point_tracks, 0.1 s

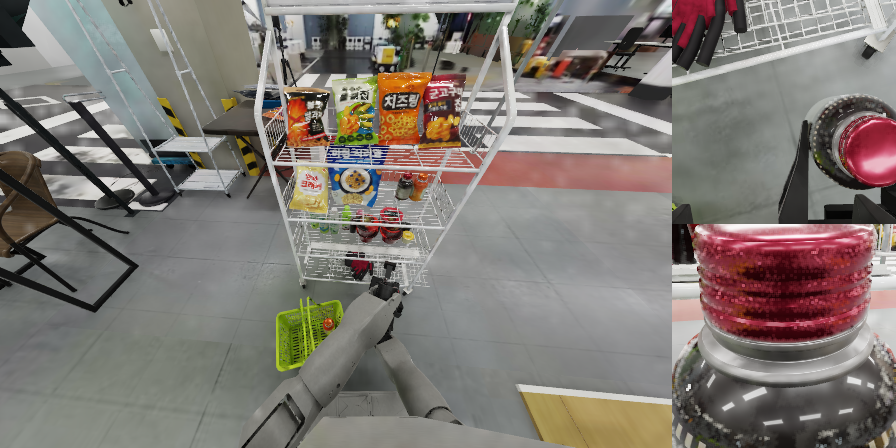R 268 336 906, 33 -76 56, 94 23 -24, 65. L 199 263 798, 19 20 96, 94 24 -24, 61. Base. Camera 346, 0 -68 -73
0: (387.3, 319.7, 0.838)
1: (382.9, 290.9, 0.916)
2: (400.7, 296.6, 0.896)
10: (384.6, 290.1, 0.682)
11: (392.6, 289.1, 0.788)
12: (373.6, 283.1, 0.807)
base: (0.000, 0.000, 0.000)

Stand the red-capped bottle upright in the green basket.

0: (386.0, 320.4, 0.843)
1: (386.0, 293.0, 0.915)
2: (395.4, 296.0, 0.904)
10: (386.7, 291.4, 0.686)
11: (394.1, 290.2, 0.792)
12: (374.9, 284.2, 0.810)
